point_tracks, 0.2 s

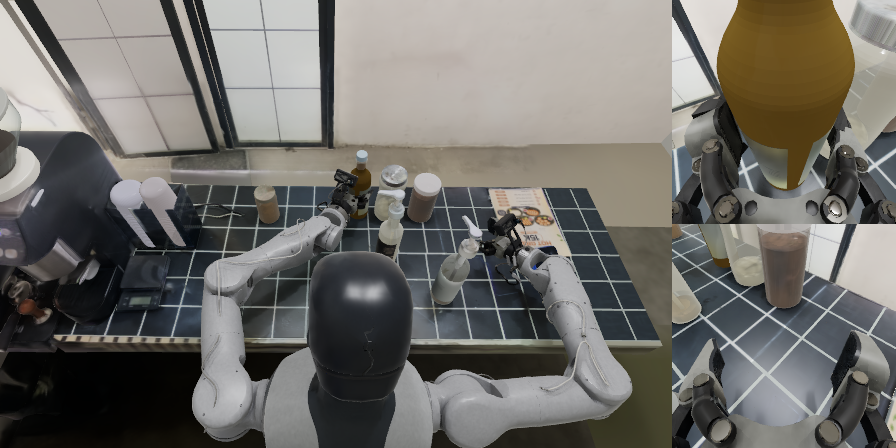R 441 21 1187, -63 -48 61, 77 -52 37, 104. L 80 -124 1270, 48 -62 62, 88 39 -28, 78. Camera 1117, 1 -57 -82
0: (511.6, 250.9, 1.113)
1: (464.1, 241.5, 1.163)
2: (489.0, 220.5, 1.210)
10: (343.1, 208.5, 1.196)
11: (373.0, 192.5, 1.257)
12: (347.0, 181.8, 1.284)

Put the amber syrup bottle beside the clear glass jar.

0: (511.6, 250.9, 1.113)
1: (464.0, 241.5, 1.164)
2: (489.1, 220.6, 1.210)
10: (344.2, 209.2, 1.203)
11: (372.2, 192.9, 1.265)
12: (350.4, 183.3, 1.288)
